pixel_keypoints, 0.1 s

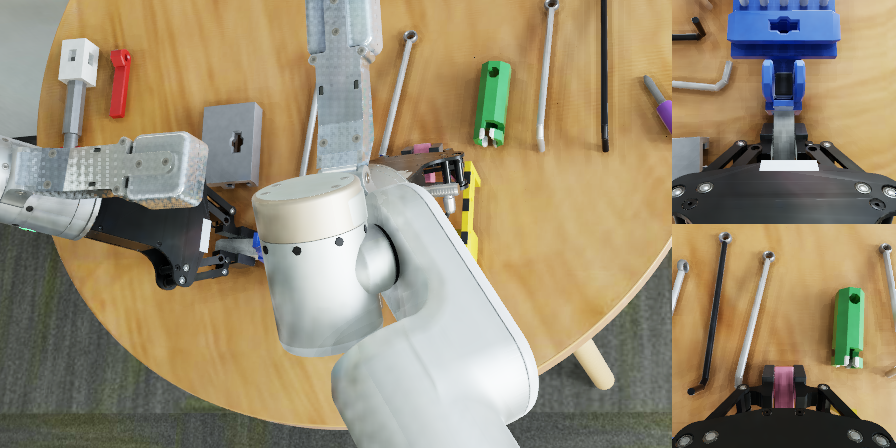R 67 -50 757, 30 -29 91, 94 -8 -33, 13. L -79 18 784, 73 25 63, -8 96 -28, 14. Camera 715, -29 -29 -91

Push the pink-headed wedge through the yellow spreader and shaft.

R545486498573422496597419501 L270478500400553503403517498
